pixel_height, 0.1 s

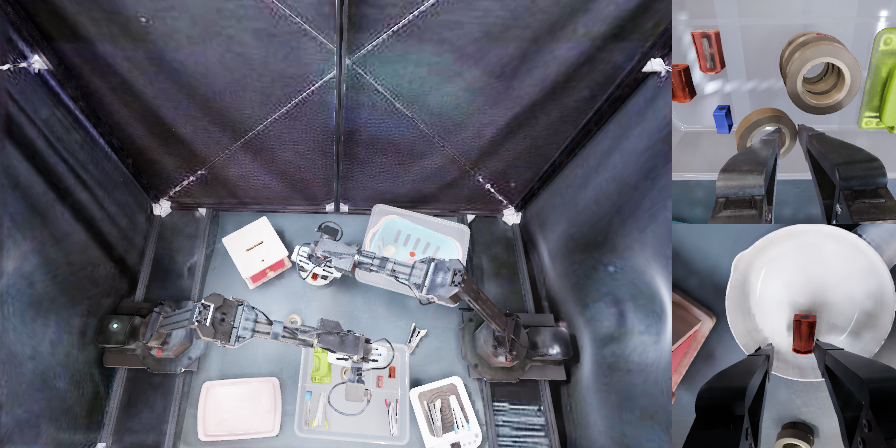R -58 1211 422, -14 99 8, 93 16 -33, 30. L 73 1196 169, 6 100 0, -100 6 5, 13. Camera 1250, 1 90 44, 100 -1 0

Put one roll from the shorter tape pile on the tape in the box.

R315275023499500497497 L354359026501500507487
